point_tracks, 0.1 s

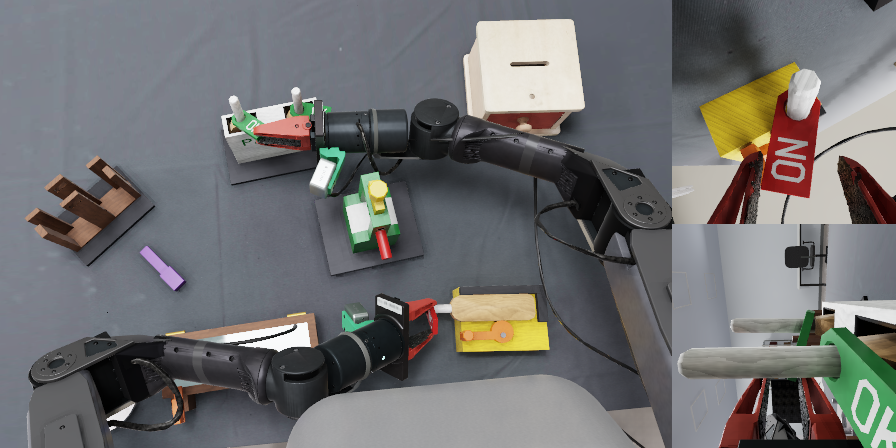R -95 -125 804, -100 4 -2, -1 24 97, 24. L 131 135 821, 74 -21 64, -2 -95 -30, 41. Camera 921, 0 -22 -98
0: (353.8, 129.1, 0.806)
1: (264.7, 126.1, 0.783)
2: (268.0, 138.7, 0.825)
10: (369.9, 350.6, 0.744)
11: (430.5, 300.5, 0.812)
12: (429.2, 339.9, 0.830)

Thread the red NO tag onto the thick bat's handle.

0: (353.8, 129.2, 0.807)
1: (264.7, 126.3, 0.783)
2: (268.0, 138.8, 0.825)
10: (360.9, 354.9, 0.734)
11: (423.1, 303.9, 0.802)
12: (422.0, 344.0, 0.820)
